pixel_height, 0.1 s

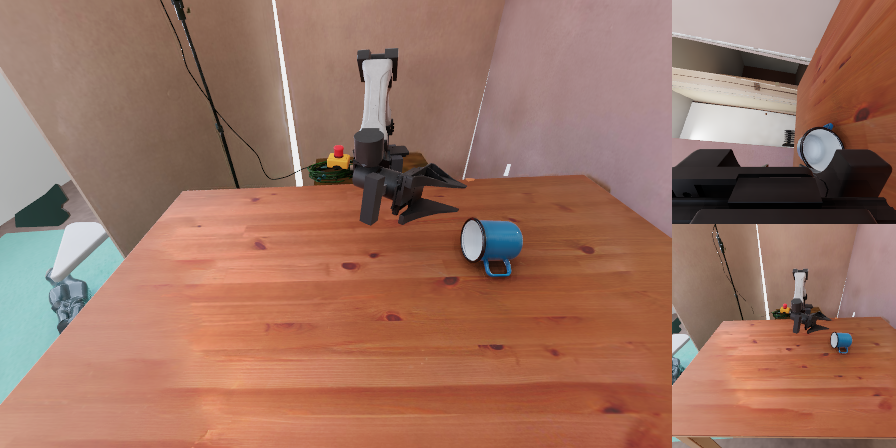R 212 295 466, 78 5 -63, -13 99 -8, 46. Camera 419, -4 59 80, 100 6 0

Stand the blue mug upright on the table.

R451203107505494494499
